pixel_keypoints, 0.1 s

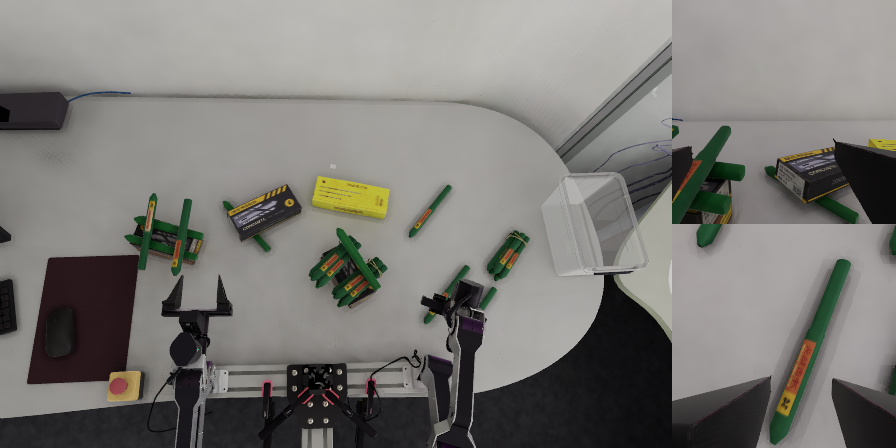R 303 215 1206, 9 -6 99, 94 32 -6, 39. L -337 139 1108, -2 -93 36, 100 0 4, 88. Camera 1301, 5 -33 -94

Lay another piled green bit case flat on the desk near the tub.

R609627491588606491613613493
